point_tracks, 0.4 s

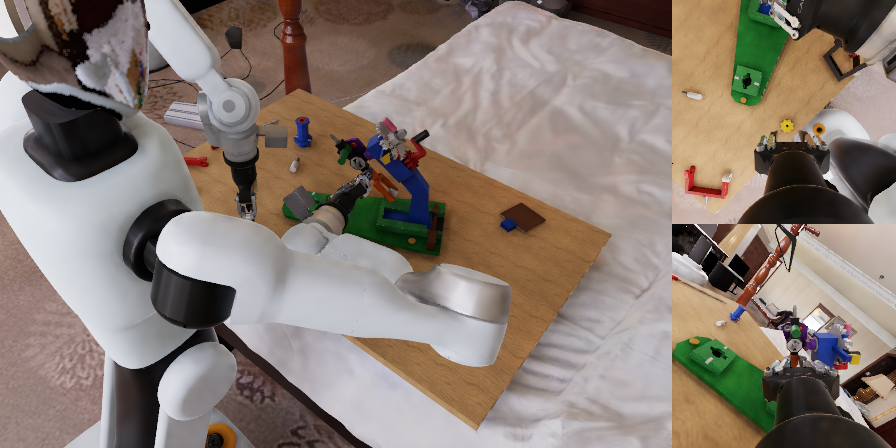R 67 -112 1200, 42 -54 73, 66 -37 -65, 20. L -181 -2 1188, 1 72 69, 8 69 -72, 50. Camera 1003, 0 -72 -70
0: (344.6, 200.9, 1.112)
1: (360.7, 176.7, 1.213)
2: (373.4, 168.8, 1.187)
10: (245.2, 180.0, 1.105)
11: (251.5, 234.6, 1.163)
12: (252.4, 212.1, 1.213)

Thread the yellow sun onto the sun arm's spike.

0: (344.5, 200.9, 1.112)
1: (363.7, 174.7, 1.206)
2: (370.1, 170.7, 1.193)
10: (247.8, 192.8, 1.130)
11: (253.4, 245.8, 1.188)
12: (254.1, 223.0, 1.239)
